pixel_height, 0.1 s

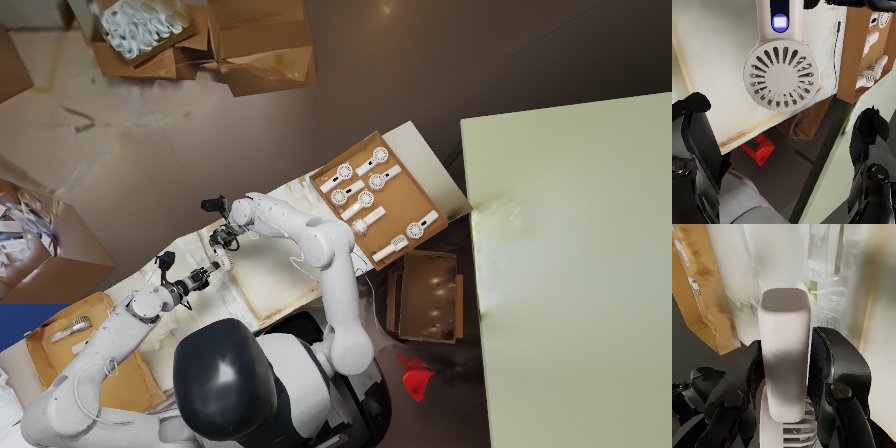R -416 1308 211, -66 70 -28, 62 71 33, 29. L -409 1262 112, 50 70 50, 60 -71 38, 85. Camera 1490, -1 98 21, 100 1 0

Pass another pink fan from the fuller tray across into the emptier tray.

R216243181500500500471 L221266197499500499501
